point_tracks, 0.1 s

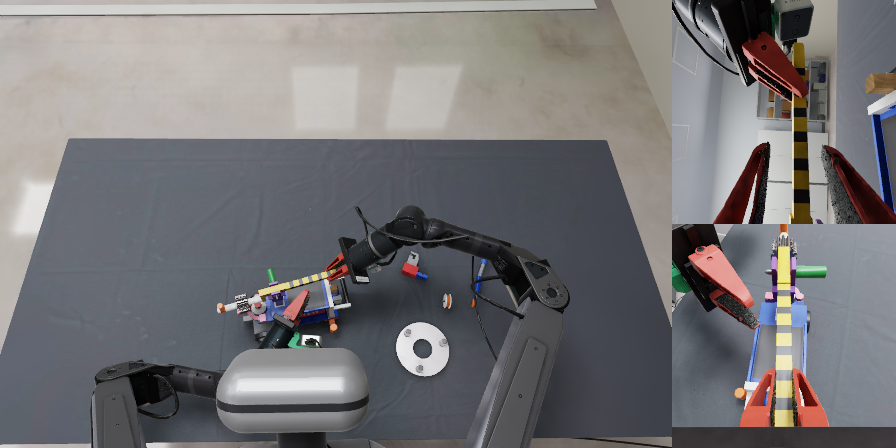R -15 113 1036, -69 49 54, -29 -86 41, 14. L -72 161 1011, 49 -78 39, 1 45 89, 34. Camera 1208, 2 -45 -89
0: (367.8, 249.6, 0.971)
1: (331.6, 280.4, 1.029)
2: (327.4, 266.9, 1.043)
10: (274.2, 344.4, 0.965)
11: (304.3, 300.3, 1.036)
12: (302.5, 292.8, 0.987)

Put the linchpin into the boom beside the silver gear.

0: (368.4, 250.1, 0.974)
1: (331.1, 277.9, 1.034)
2: (328.7, 269.9, 1.042)
10: (274.6, 344.9, 0.967)
11: (304.4, 300.9, 1.039)
12: (302.5, 293.2, 0.989)
